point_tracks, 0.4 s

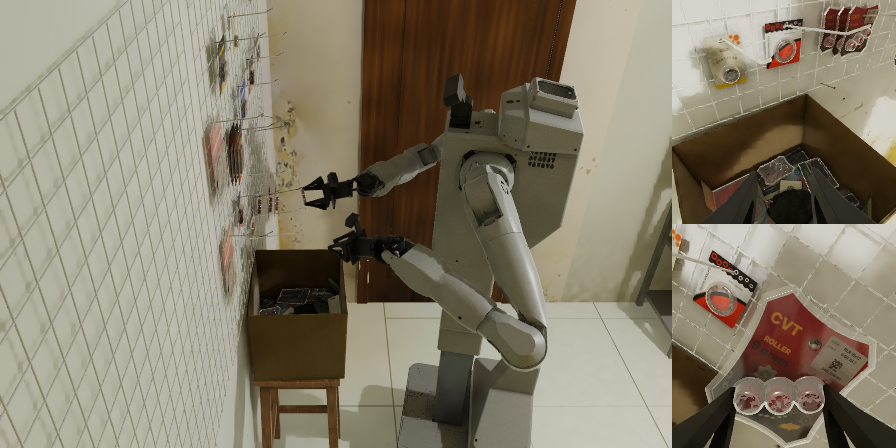R -100 -95 2102, -97 18 -14, -22 -89 39, 54. L -6 64 1869, -84 -4 55, 50 -48 72, 32. Base. Camera 2355, 0 -83 -56
0: (340.8, 190.2, 2.119)
1: (308.9, 205.8, 2.087)
2: (304.5, 186.8, 2.116)
10: (368.2, 247.6, 1.803)
11: (338.3, 240.9, 1.888)
12: (329.8, 249.6, 1.850)
base: (0.000, 0.000, 0.000)

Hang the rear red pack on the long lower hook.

0: (335.1, 193.8, 2.122)
1: (302.1, 206.9, 2.093)
2: (299.2, 189.2, 2.119)
10: (368.2, 247.6, 1.803)
11: (338.3, 240.9, 1.887)
12: (329.7, 249.6, 1.850)
